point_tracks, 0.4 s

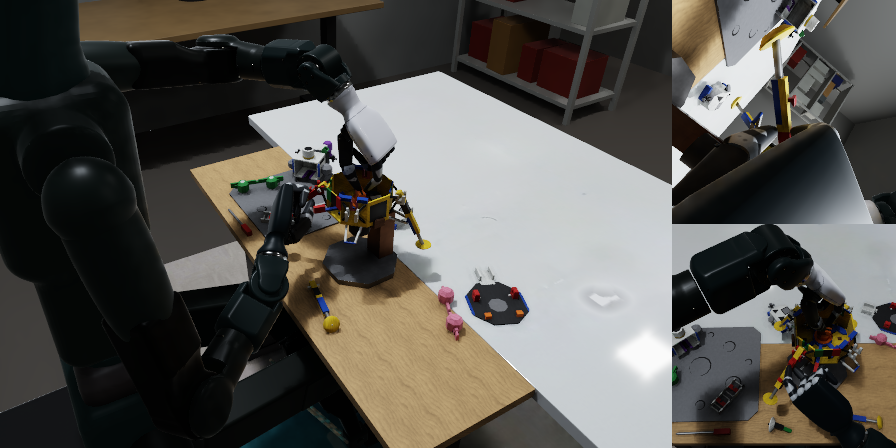R -53 -54 1089, 41 -41 82, -52 -84 -16, 11, tips -31 66 212, -23 95 206, -28 67 143, -46 80 131, -69 90 130. L 49 -62 1050, -5 93 35, 98 12 -16, 3, tips 10 83 216, 3 108 212, 16 74 153, 34 84 140, 58 94 142. Camera 747, -1 -81 -58
0: (279.2, 221.3, 0.991)
1: (313.3, 203.1, 1.091)
2: (304.8, 189.7, 1.086)
3: (-0.031, 0.066, 0.212)
4: (-0.023, 0.095, 0.206)
5: (-0.028, 0.067, 0.143)
6: (-0.046, 0.080, 0.131)
7: (-0.069, 0.090, 0.130)
10: (366.4, 128.6, 1.008)
11: (367.9, 192.1, 1.048)
12: (355.9, 190.8, 1.052)
13: (0.010, 0.083, 0.216)
14: (0.003, 0.108, 0.212)
15: (0.016, 0.074, 0.153)
16: (0.034, 0.084, 0.140)
17: (0.058, 0.094, 0.142)

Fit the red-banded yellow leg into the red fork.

0: (279.3, 221.2, 0.991)
1: (315.8, 207.0, 1.093)
2: (302.3, 185.7, 1.085)
4: (-0.023, 0.096, 0.206)
10: (365.8, 131.4, 1.011)
11: (376.4, 195.6, 1.049)
12: (345.3, 192.0, 1.059)
13: (0.008, 0.077, 0.217)
14: (0.002, 0.113, 0.213)
